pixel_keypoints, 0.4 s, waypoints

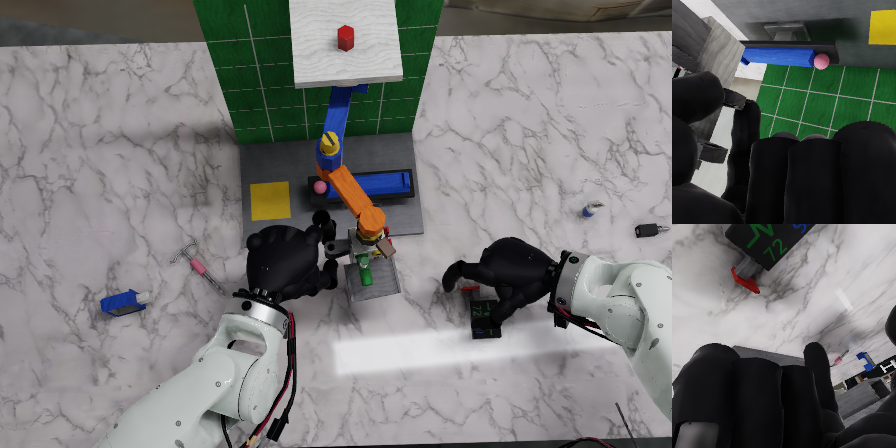R 197 117 1048, -58 70 42, 48 70 -52, 52, tips -30 -122 202, -17 -187 199, -30 -137 94, -13 -136 82, 2 -128 80. L -5 39 996, 74 4 67, -18 -95 25, 16, tips -27 154 183, -18 167 177, -29 139 86, -18 136 76, 1 130 70. Camera 1124, 0 -29 -96

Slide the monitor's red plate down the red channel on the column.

R683540478621591499656648506t500500500i500500500 L428540500495531498498551502t500500500i500500500
